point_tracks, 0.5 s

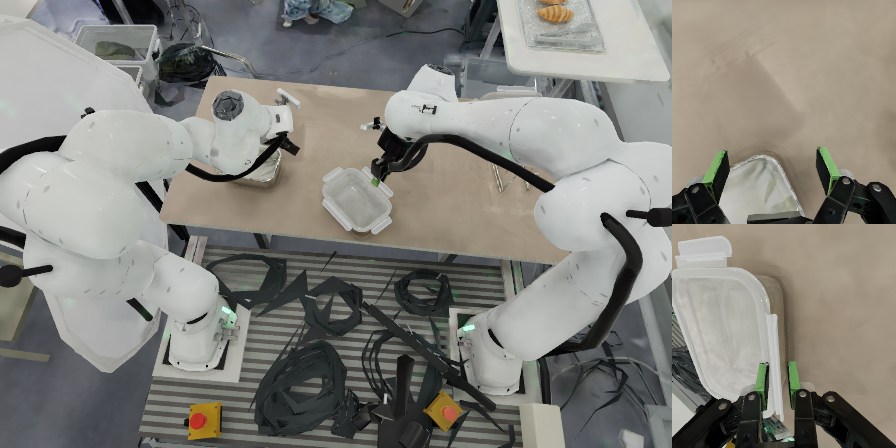R 123 -126 1087, -34 65 68, 69 -31 65, 17. L -158 -245 1118, 20 0 98, 79 59 -16, 81. Camera 991, 1 -45 -89
0: (397.4, 147.6, 1.006)
1: (374.5, 181.8, 1.076)
2: (382.4, 178.7, 1.099)
10: (267.7, 131.7, 1.001)
11: (296.1, 150.8, 1.110)
12: (269.9, 132.0, 1.126)

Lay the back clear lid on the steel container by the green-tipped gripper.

0: (408.2, 132.1, 0.972)
1: (384.3, 168.4, 1.043)
2: (392.0, 165.2, 1.067)
